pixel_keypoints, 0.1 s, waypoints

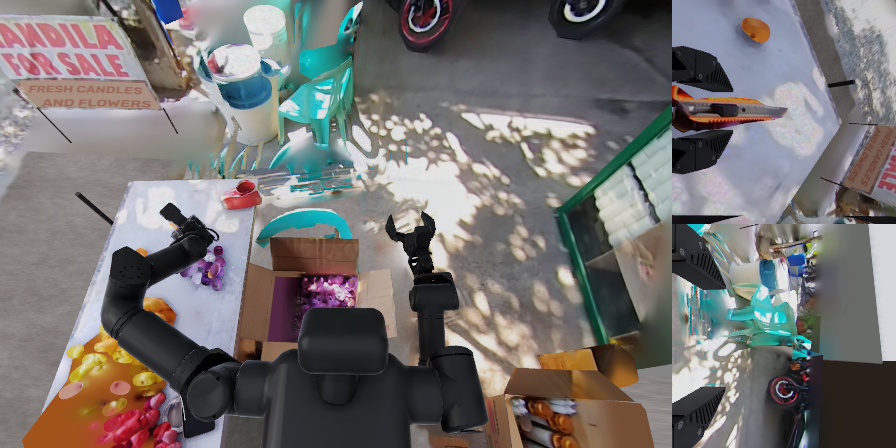R 245 -42 1200, -13 -72 68, 99 -11 7, 108. L -575 16 1265, -57 1 82, 58 -70 41, 48. Camera 1198, 0 -49 -87

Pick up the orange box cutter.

L377498507368500494365508507
